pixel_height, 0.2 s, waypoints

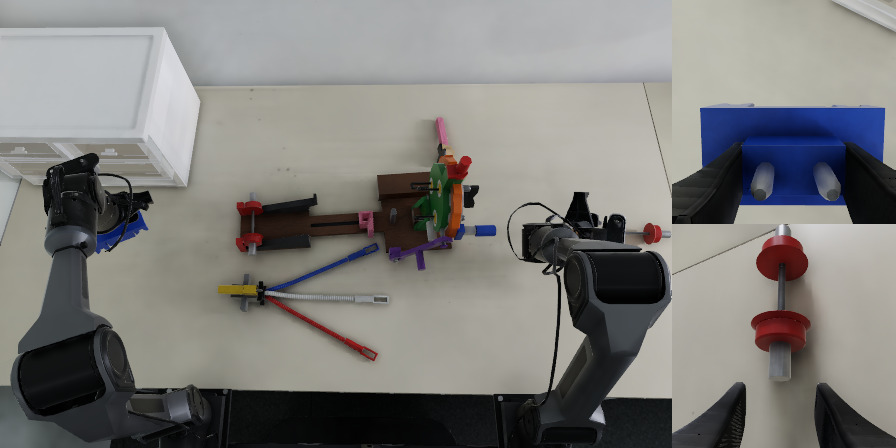R 464 940 347, 72 63 29, -5 47 -88, 36. L -433 809 338, -26 94 23, 88 13 45, 48. Camera 989, -4 93 37, 100 4 0

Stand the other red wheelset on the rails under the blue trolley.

R594234049500500500501 L120203220512499500456
